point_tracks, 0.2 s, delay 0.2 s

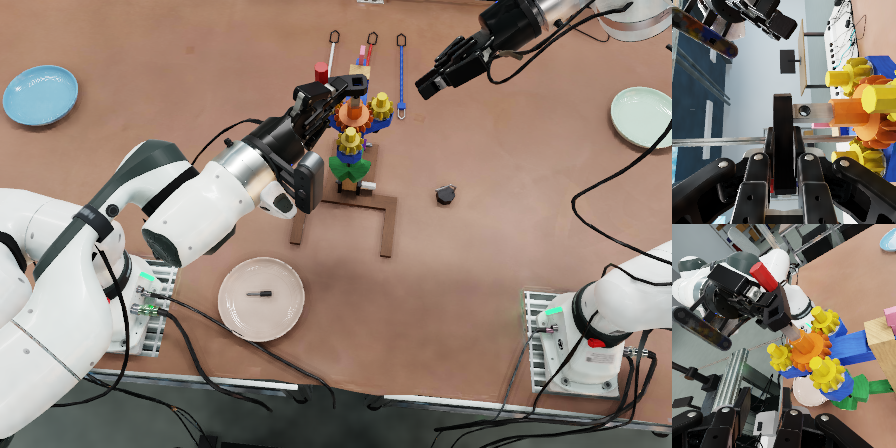R 138 -210 763, -78 54 32, 1 -50 86, 31. L 3 -205 762, 65 -68 34, -5 42 91, 17. Camera 1153, 1 -39 -92
0: (494.9, 35.5, 0.724)
1: (428.7, 91.9, 0.741)
2: (423.7, 83.1, 0.785)
10: (284.2, 138.7, 0.721)
11: (337.4, 98.0, 0.779)
12: (338.6, 82.1, 0.745)

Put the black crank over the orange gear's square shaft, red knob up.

0: (494.9, 35.5, 0.724)
1: (428.7, 91.9, 0.741)
2: (423.8, 83.2, 0.785)
10: (283.6, 138.9, 0.722)
11: (336.9, 94.7, 0.773)
12: (337.5, 86.1, 0.754)
